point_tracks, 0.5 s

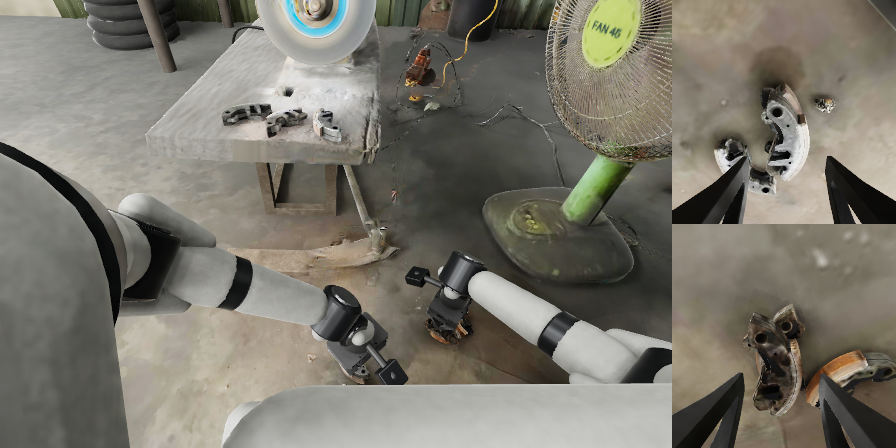R 251 220 774, 0 69 73, 63 -56 53, 47. L 42 276 681, 3 70 72, -78 47 -42, 48. Base. Camera 775, 0 -69 -72
0: (457.3, 290.5, 0.686)
1: (436.8, 328.9, 0.756)
2: (450.0, 308.2, 0.792)
10: (358.0, 331.2, 0.595)
11: (344.0, 369.2, 0.667)
12: (368.8, 348.0, 0.696)
base: (0.000, 0.000, 0.000)

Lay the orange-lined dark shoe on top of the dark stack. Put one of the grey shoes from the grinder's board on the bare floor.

0: (479.0, 283.2, 0.679)
1: (448.5, 314.1, 0.762)
2: (470.9, 300.9, 0.784)
10: (334.5, 284.0, 0.491)
11: (328.7, 336.5, 0.562)
12: (351.5, 305.4, 0.598)
